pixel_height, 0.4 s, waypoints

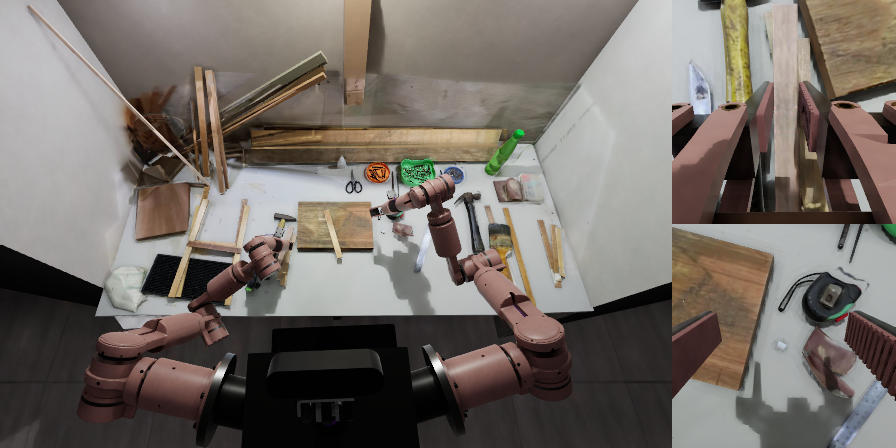R 167 1042 561, -10 92 38, 97 0 25, 80. L -194 1126 472, 9 92 39, 97 2 -26, 18. Camera 1175, -1 90 44, 100 1 0

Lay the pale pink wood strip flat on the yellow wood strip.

R386210133500500500501 L285242064500501499496
